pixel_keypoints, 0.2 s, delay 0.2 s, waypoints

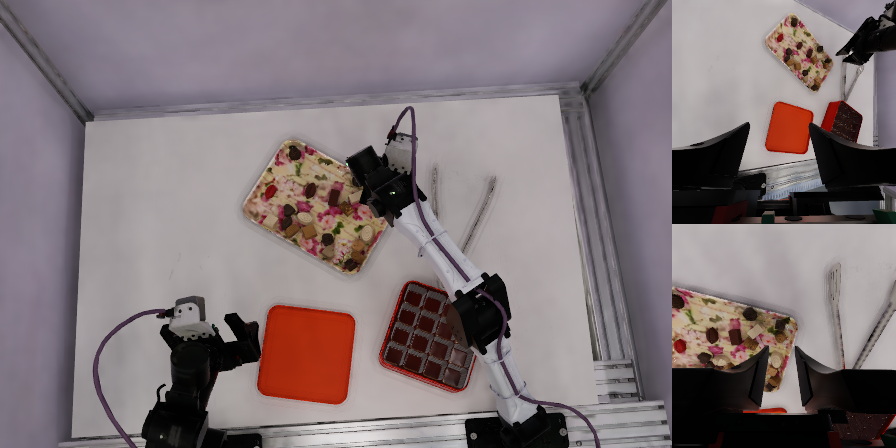R 104 -60 1439, 14 -26 96, 96 27 -7, 42. L -192 189 1227, 14 -62 78, 93 -19 -31, 96. Camera 1455, 0 -29 -96

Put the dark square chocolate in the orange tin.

R541469522531443520561454519 L375736500
